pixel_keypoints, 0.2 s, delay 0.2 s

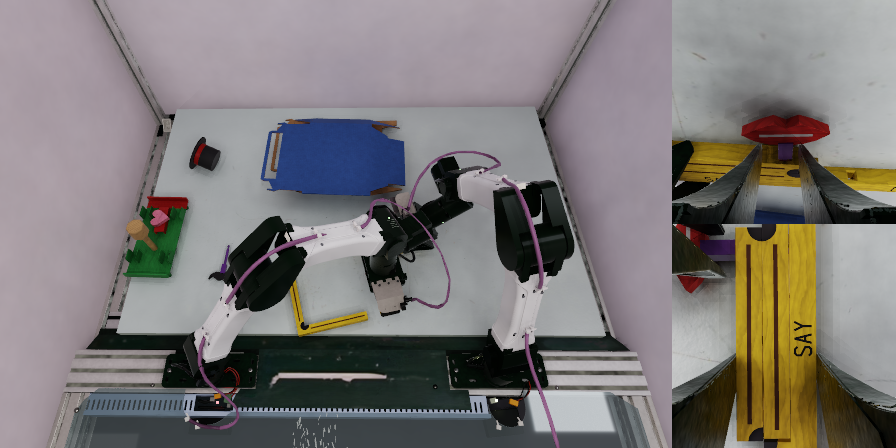R 166 40 1030, -75 47 47, -20 -84 51, 55. L 101 96 997, 7 46 88, -97 22 -4, 27. Camera 941, -3 -49 -87

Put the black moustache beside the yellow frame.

R608490500568532510564515490 L532515449521559450542545456
